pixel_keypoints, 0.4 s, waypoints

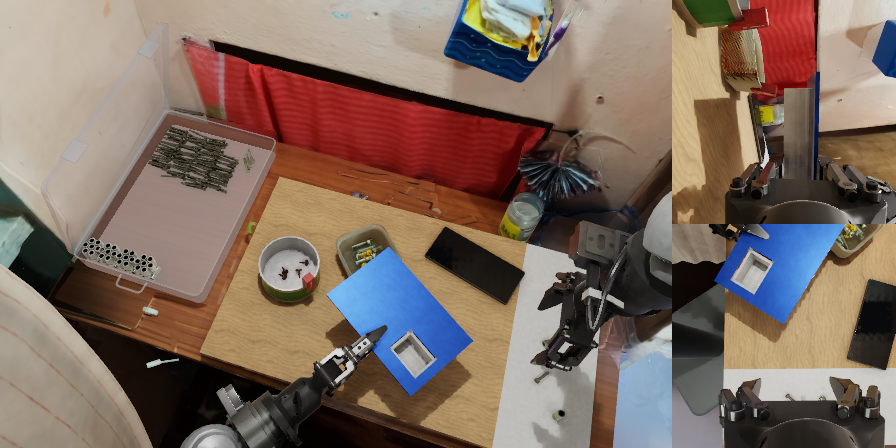R 270 147 741, -16 46 87, 29 -82 49, 79. L 63 160 808, 77 -56 29, 5 -41 -91, 34. Camera 896, 0 -51 -86

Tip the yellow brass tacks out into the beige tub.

R752619501697720500705613503 L447845491509752519509756480
